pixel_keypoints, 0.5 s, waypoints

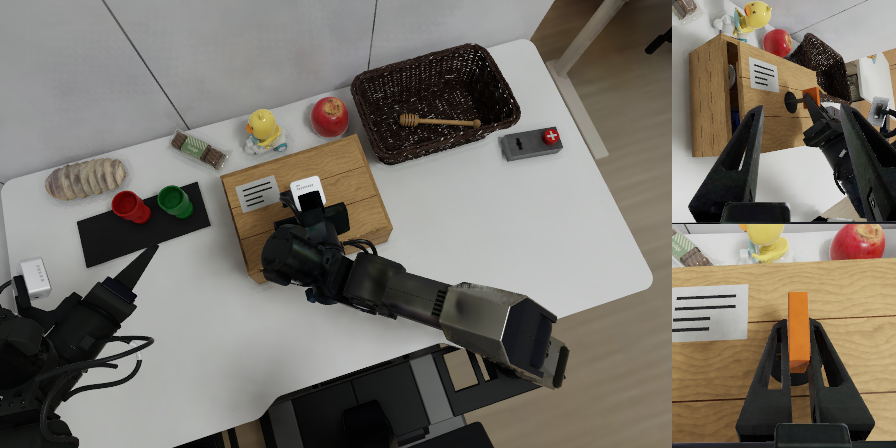R -53 -48 719, -26 -69 68, 96 -27 9, 10. L -246 42 570, 37 -71 60, 59 -32 -74, 45. Camera 855, 0 -27 -96

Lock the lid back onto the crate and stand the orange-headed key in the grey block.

R484528533463455531475450530 L245668500318537497305559503
